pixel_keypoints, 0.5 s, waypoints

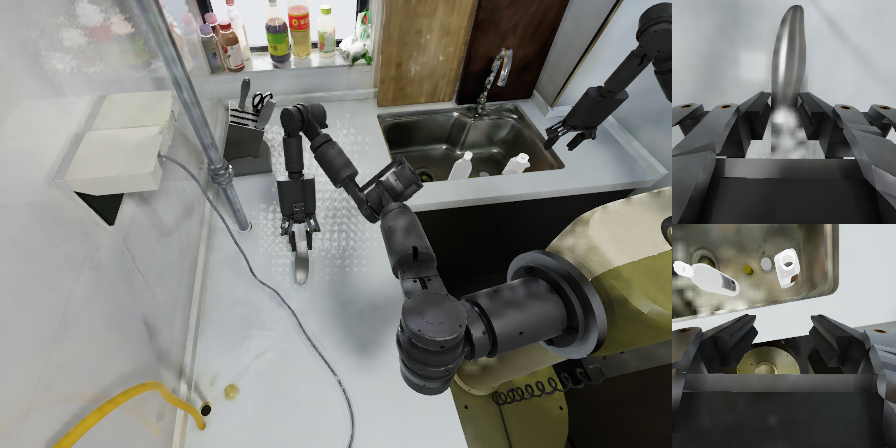R 688 -240 978, 1 46 89, 100 3 -2, 58. L -97 59 895, 3 89 46, -98 10 -14, 31. Camera 1008, 0 -57 -82

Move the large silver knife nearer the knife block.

R748341500706384500735385500 L472449557466503560472506551
